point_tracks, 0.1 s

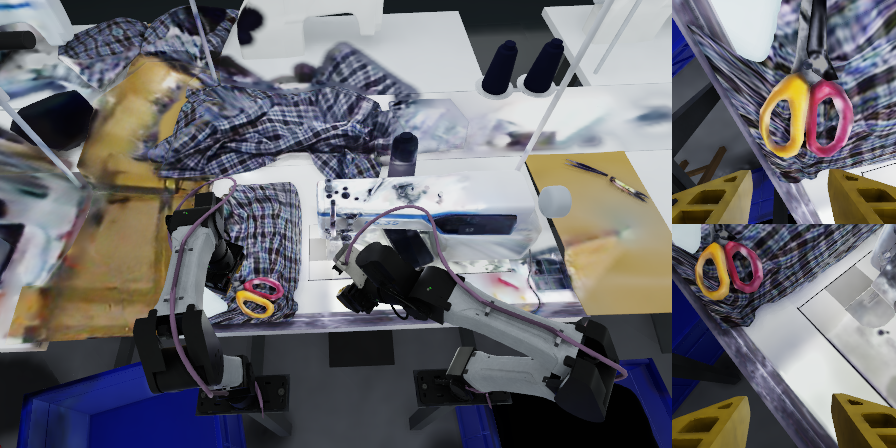R 30 131 854, -53 7 85, 59 -69 42, 42. L -245 127 915, 3 54 84, 33 -80 50, 40. Camera 976, -2 -55 -84
0: (385.1, 288.5, 0.753)
1: (341.6, 295.6, 0.841)
2: (358.0, 274.0, 0.868)
10: (215.6, 254.5, 0.813)
11: (236.3, 267.7, 0.930)
12: (224.3, 290.3, 0.900)

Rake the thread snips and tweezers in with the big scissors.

0: (365.2, 287.9, 0.770)
1: (321.9, 295.5, 0.853)
2: (337.1, 273.4, 0.881)
10: (200.3, 248.8, 0.786)
11: (223.1, 263.7, 0.902)
12: (208.7, 285.7, 0.873)
